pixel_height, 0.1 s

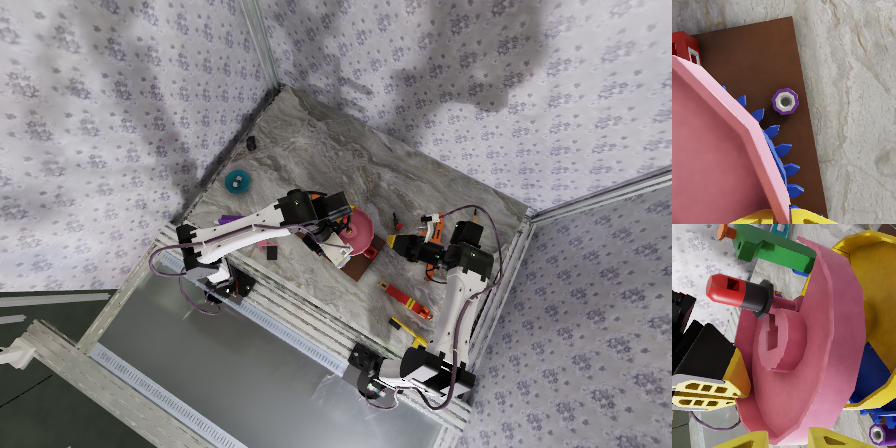R 154 696 117, -83 39 40, 49 85 18, 12. L -11 743 101, 30 91 -30, -73 1 -68, 3. Camera 942, 0 97 23, 100 0 0

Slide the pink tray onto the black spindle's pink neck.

R392239245500500500499 L330243203502498501497
